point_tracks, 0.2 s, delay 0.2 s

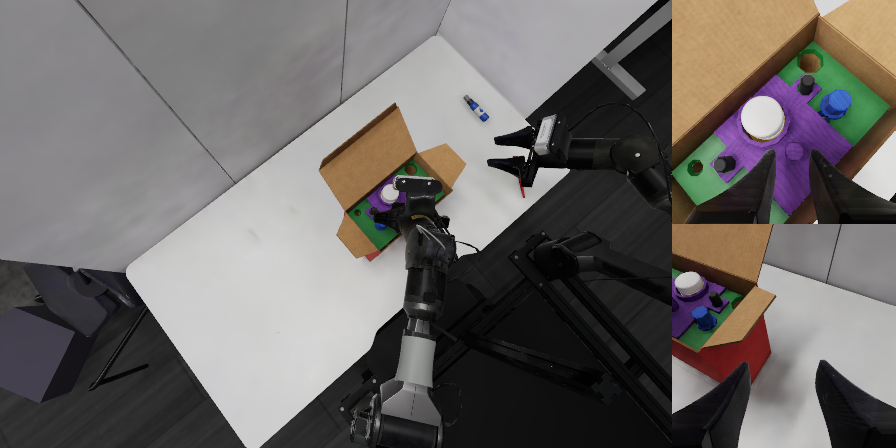R 346 -155 719, -77 -16 61, 37 -90 22, 48. L 148 -34 722, 2 -33 94, 100 8 1, 24. Camera 948, 1 -20 -98
0: (564.6, 153.4, 0.645)
1: (493.7, 165.2, 0.711)
2: (501.9, 138.1, 0.726)
10: (416.3, 227.3, 0.609)
11: (414.9, 209.2, 0.722)
12: (394.6, 207.6, 0.722)

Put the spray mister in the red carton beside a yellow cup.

0: (555.6, 136.5, 0.677)
1: (489.5, 146.6, 0.754)
2: (500.9, 123.3, 0.768)
10: (416.0, 234.4, 0.576)
11: (414.8, 213.7, 0.689)
12: (394.1, 212.2, 0.689)
